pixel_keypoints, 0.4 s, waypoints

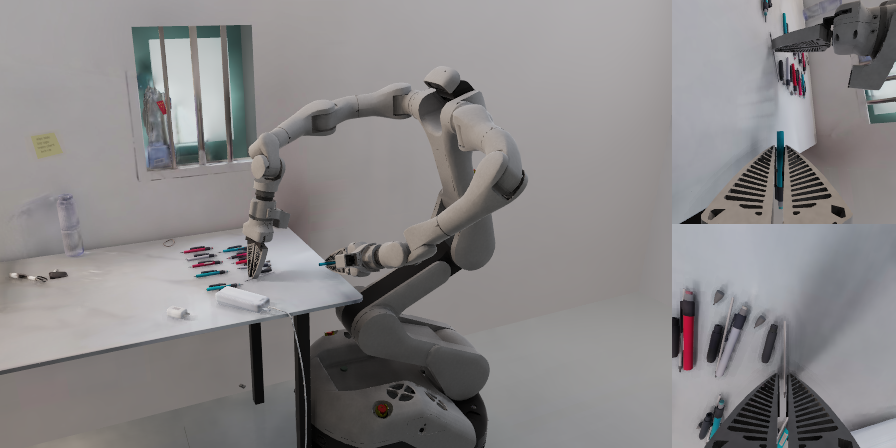R -255 153 1893, -17 96 22, 65 28 -71, 10. L -18 122 1899, -60 13 79, -12 -99 7, 9. Camera 810, 0 -94 -34

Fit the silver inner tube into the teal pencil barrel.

R424520500415572502422577498 L518554500494554500495563500
